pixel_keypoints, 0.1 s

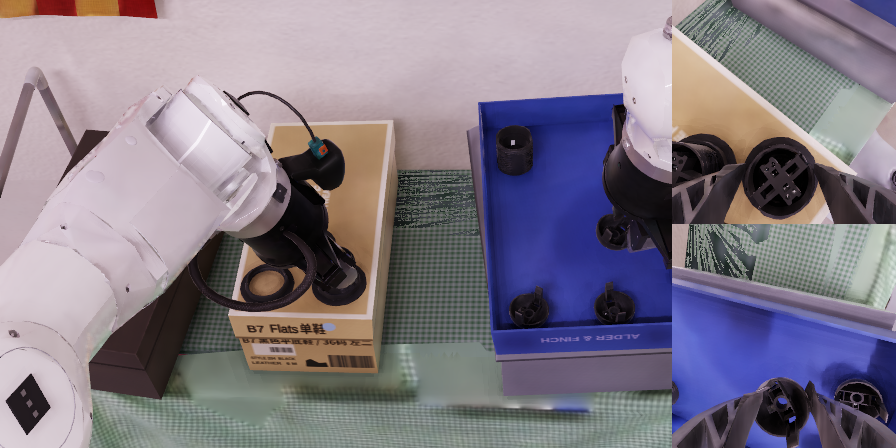R 256 3 941, 3 42 91, 19 89 -42, 35. L 0 43 1023, 47 40 79, 55 57 -61, 52. Camera 957, -14 -61 -78

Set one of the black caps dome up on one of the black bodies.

R828426480768473481779541489 L435487495519596495476526497
